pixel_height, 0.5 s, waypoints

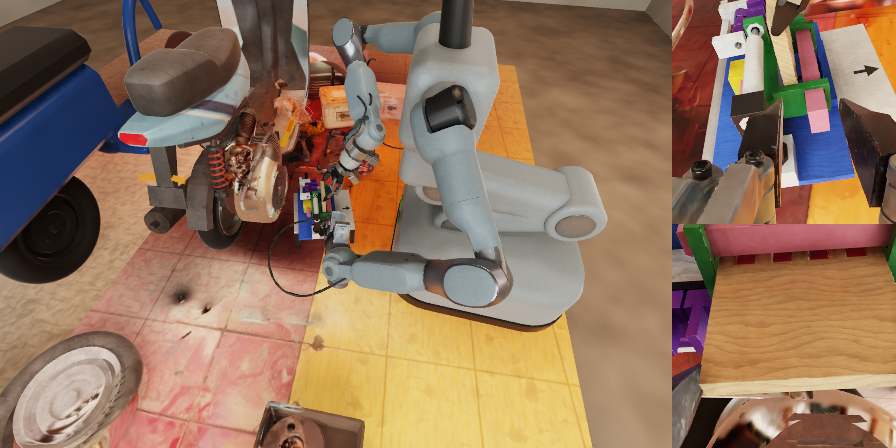R -51 892 916, -56 83 -6, 10 0 -100, 98. L -16 867 758, -10 41 91, 98 18 3, 28. Camera 1126, 0 76 65, 100 0 0

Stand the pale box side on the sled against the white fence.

R322193228499500500459 L331219259500500501501
